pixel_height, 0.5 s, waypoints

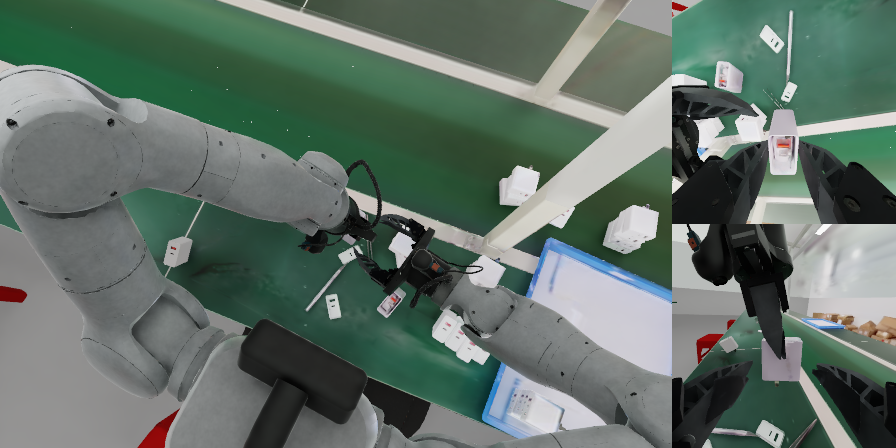R 69 837 235, -78 14 61, 61 -4 79, 77. L 31 825 259, 26 96 13, -79 14 60, 28. Camera 1014, 0 95 30, 100 0 0

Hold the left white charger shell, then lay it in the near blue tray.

R355228170500499502461 L352223188500500500472
